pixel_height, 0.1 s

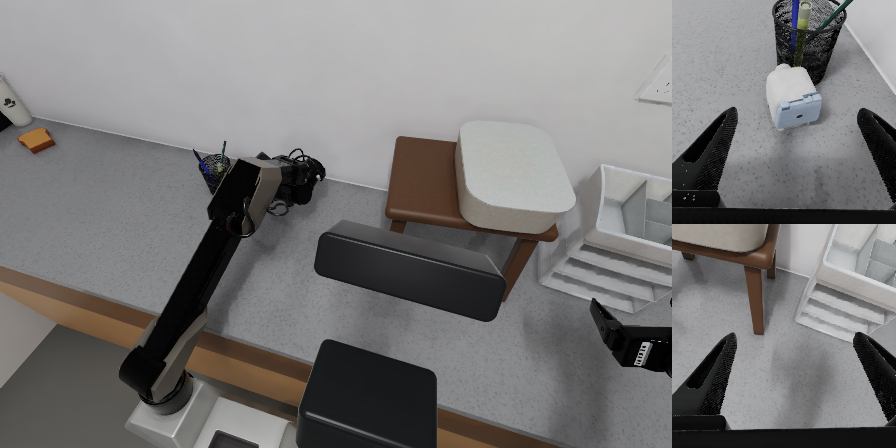R 414 418 187, 13 43 89, 99 -16 -7, 99. L -234 640 641, -82 34 45, 48 -1 88, 98. Camera 733, 0 78 62, 100 0 0

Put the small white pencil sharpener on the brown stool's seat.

R637307316500500500501 L251188089500499500501
